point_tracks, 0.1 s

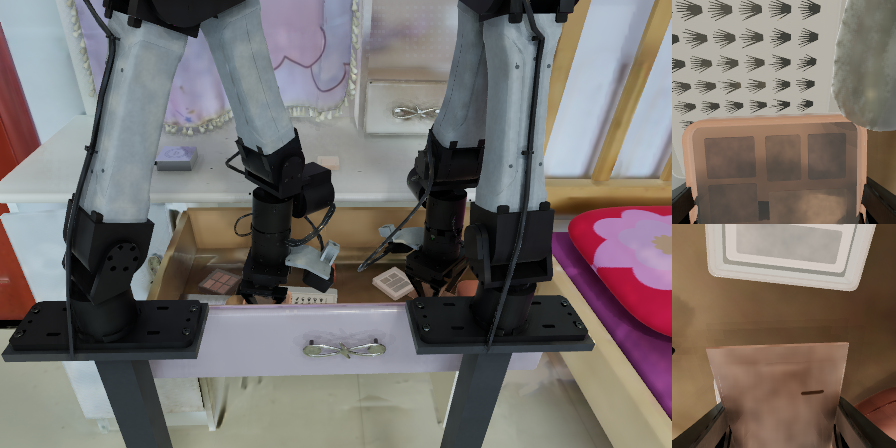R 166 118 788, 2 86 51, 68 -38 62, 50. L -109 120 759, -11 85 52, -4 52 -85, 73. Camera 413, 3 -84 -55
0: (442.7, 233.8, 0.727)
1: (424.0, 305.3, 0.766)
2: (447.0, 285.2, 0.810)
10: (271.1, 236.5, 0.696)
11: (263.2, 318.9, 0.719)
12: (272.8, 280.9, 0.798)

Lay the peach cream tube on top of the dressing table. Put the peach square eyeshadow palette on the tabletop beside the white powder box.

0: (442.6, 233.7, 0.727)
1: (425.4, 303.9, 0.769)
2: (445.6, 286.3, 0.807)
10: (271.3, 234.5, 0.695)
11: (263.8, 315.1, 0.721)
12: (272.6, 280.8, 0.794)
